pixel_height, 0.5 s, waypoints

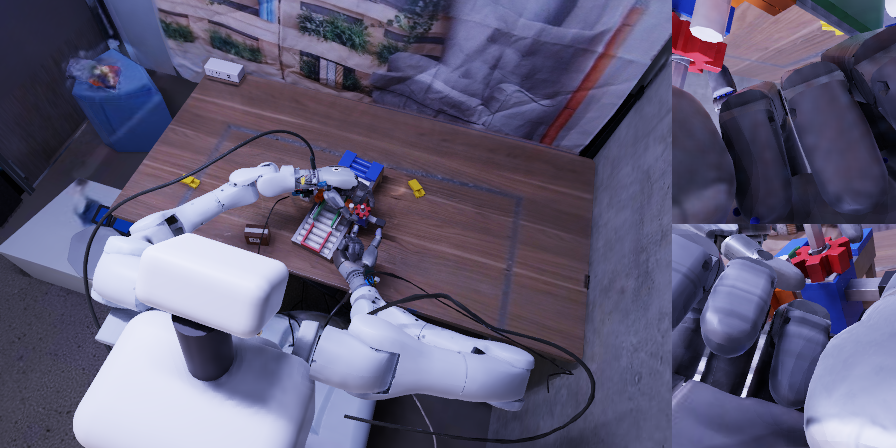R 81 1102 642, 31 -29 91, 77 -48 -41, 65, tips -59 -126 242, -54 -205 242, -19 -136 143, 4 -133 146, 21 -137 140. L 72 1102 705, 43 85 -30, 73 -14 67, 53, tips -87 134 218, -86 199 218, -35 142 113, -14 142 110, 7 145 107. Camera 1221, 0 86 51, 100 0 0

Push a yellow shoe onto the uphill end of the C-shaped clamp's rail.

R366229119500500500501t500500500i500501500m500500500 L360205143500500500503t500500500i500500500m500500500
